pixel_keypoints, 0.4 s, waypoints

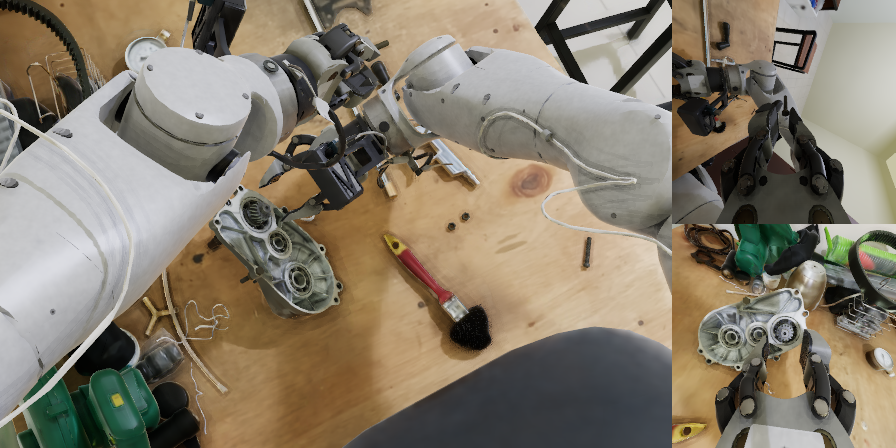R -73 -28 958, -82 54 18, -56 -83 -5, 43. L 25 -156 732, 55 -38 74, 43 -63 -64, 8. Camera 1017, 0 -26 -97

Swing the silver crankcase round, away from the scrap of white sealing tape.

R511395504445511505414441504 L450298500531236504522261496
